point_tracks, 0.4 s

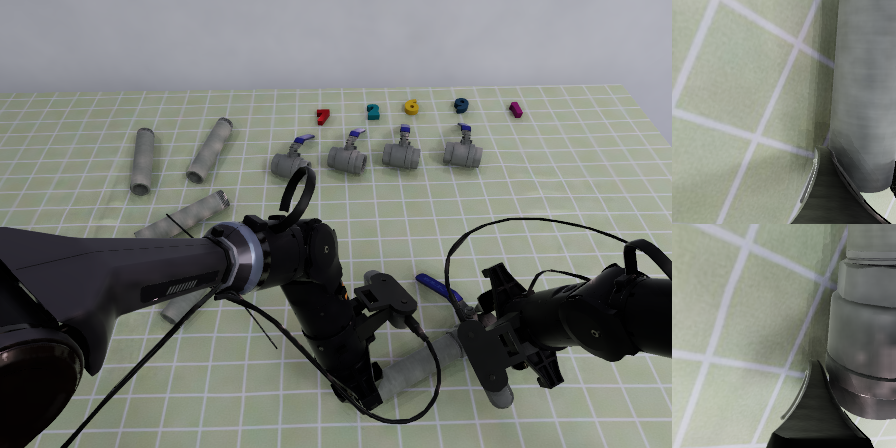R 202 133 562, -14 25 96, -41 -90 17, 43. L 30 198 512, 30 79 53, 38 41 -83, 33. Camera 551, -2 -62 -78
0: (546.7, 323.2, 0.446)
1: (502.4, 348.2, 0.556)
2: (479.8, 303.3, 0.567)
10: (329.9, 322.6, 0.449)
11: (370.7, 407.1, 0.491)
12: (351.7, 374.9, 0.534)

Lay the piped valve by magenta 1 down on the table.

0: (549.3, 312.7, 0.438)
1: (502.2, 336.7, 0.548)
2: (483.5, 300.0, 0.557)
10: (359.8, 333.4, 0.414)
11: (380.1, 395.2, 0.491)
12: (362.5, 364.0, 0.517)
